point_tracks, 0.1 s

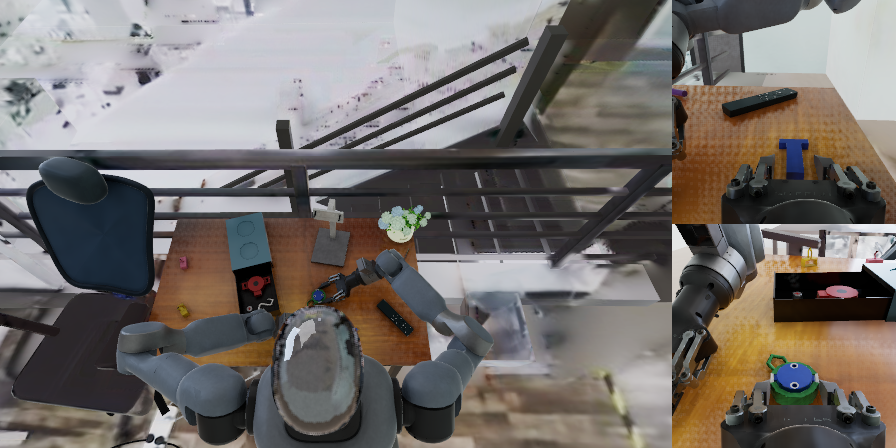R -59 267 1330, -83 45 32, -23 -81 54, 52. L 31 382 1253, 94 17 29, 1 84 -55, 44. Camera 1268, -1 -55 -84
0: (347.3, 283.3, 1.292)
1: (322.0, 305.2, 1.310)
2: (318.0, 287.4, 1.349)
10: (311.8, 330.4, 1.219)
11: (345.2, 342.8, 1.236)
12: (344.7, 324.4, 1.271)

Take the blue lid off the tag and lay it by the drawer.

0: (347.3, 283.3, 1.292)
1: (320.8, 300.1, 1.321)
2: (319.1, 292.5, 1.338)
10: (311.2, 328.6, 1.206)
11: (344.5, 341.9, 1.224)
12: (344.4, 323.0, 1.259)
